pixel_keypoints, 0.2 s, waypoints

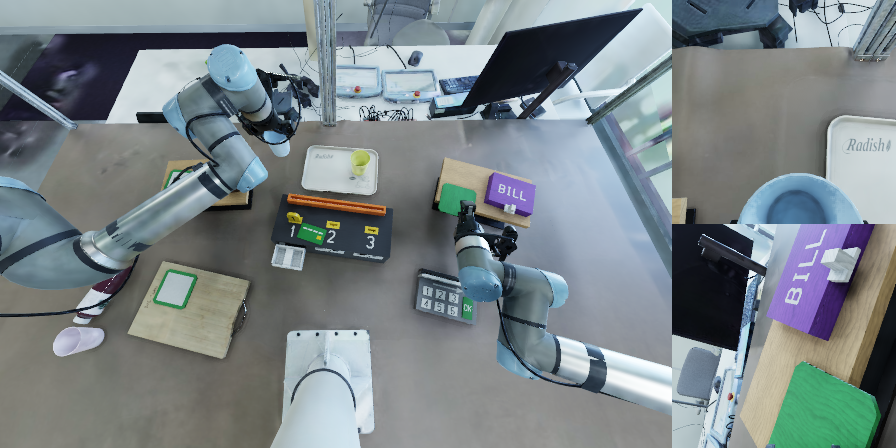R 406 -49 711, 30 -61 73, 17 79 59, 41. L -192 -282 721, 1 2 100, 100 0 -1, 77. Camera 802, -1 -35 -94

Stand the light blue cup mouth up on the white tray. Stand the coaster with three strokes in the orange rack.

R622537535625487517616503520 L463337538478364532460364531
